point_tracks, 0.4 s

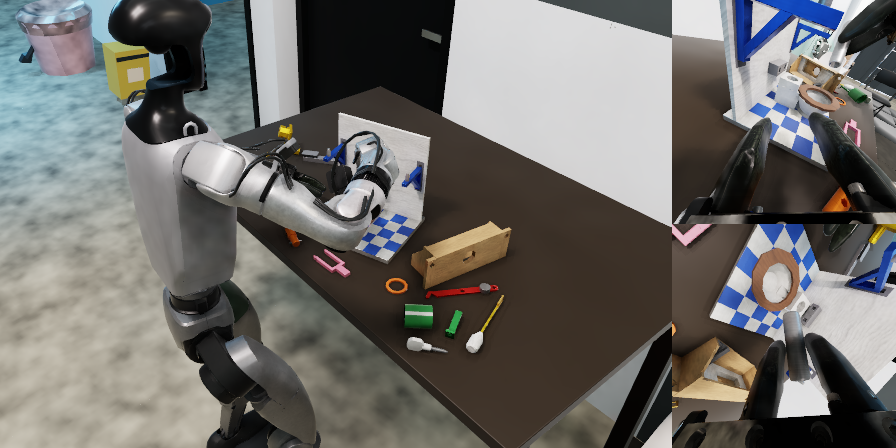R 82 -72 1163, 13 26 96, -34 -89 29, 21. L -39 -73 1300, 94 33 -7, -18 30 -94, 40. Camera 783, 0 -80 -60
0: (374.1, 165.4, 1.049)
1: (382.1, 196.5, 1.158)
2: (374.3, 177.8, 1.169)
10: (266.6, 172.2, 1.309)
11: (315.1, 193.7, 1.272)
12: (320.7, 187.0, 1.328)

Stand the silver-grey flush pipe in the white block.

0: (358.0, 147.0, 1.102)
1: (378.9, 172.8, 1.207)
2: (371.0, 168.5, 1.215)
10: (265.8, 170.6, 1.313)
11: (314.4, 191.8, 1.277)
12: (319.7, 185.2, 1.334)
